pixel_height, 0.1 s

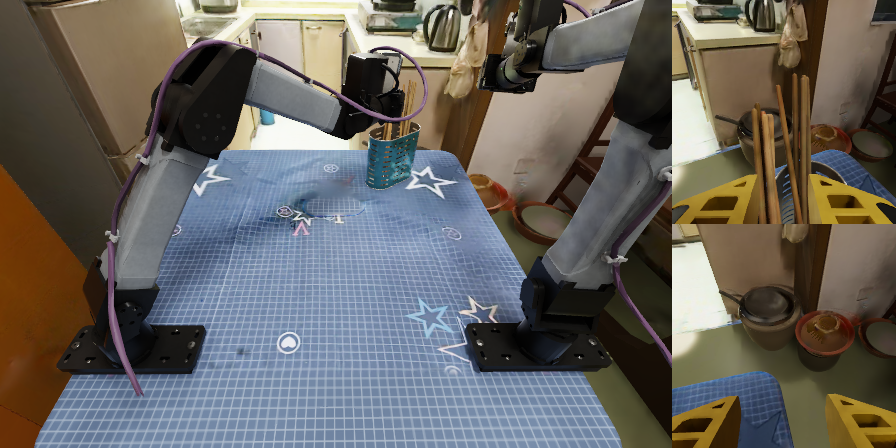R 371 211 746, 19 42 89, 98 1 -21, 39. L 128 248 732, 45 13 88, 89 -4 -45, 20. Camera 478, 0 66 76, 100 0 0

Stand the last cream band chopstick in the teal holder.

R498080267500500500501 L390092247504499493499
